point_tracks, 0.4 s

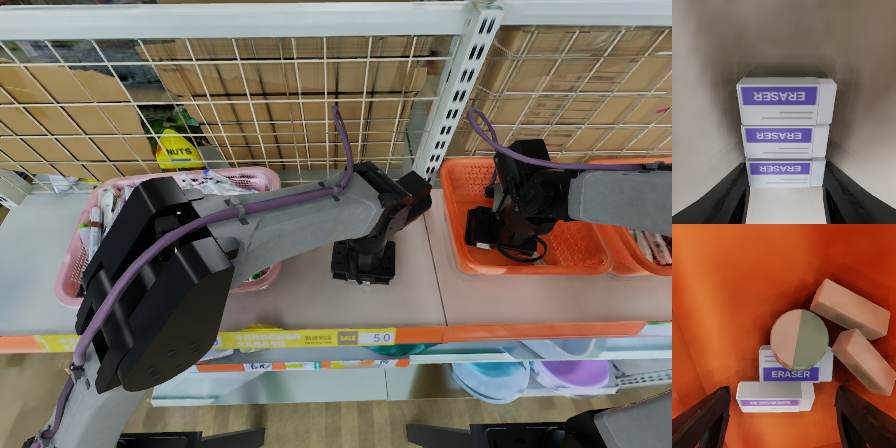R 295 34 605, 7 30 95, 97 19 -14, 61. L 44 99 572, -1 54 84, 99 10 -5, 41. Camera 554, 0 -53 -85
0: (514.9, 222.6, 0.491)
1: (464.5, 237.1, 0.611)
2: (507.2, 245.1, 0.600)
10: (365.5, 245.7, 0.471)
11: (375.9, 278.7, 0.570)
12: (343.1, 275.1, 0.573)

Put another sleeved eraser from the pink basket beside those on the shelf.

0: (514.0, 223.0, 0.490)
1: (463.5, 237.6, 0.610)
2: (506.6, 245.5, 0.599)
10: (366.1, 245.2, 0.471)
11: (374.8, 278.0, 0.571)
12: (345.6, 274.7, 0.574)
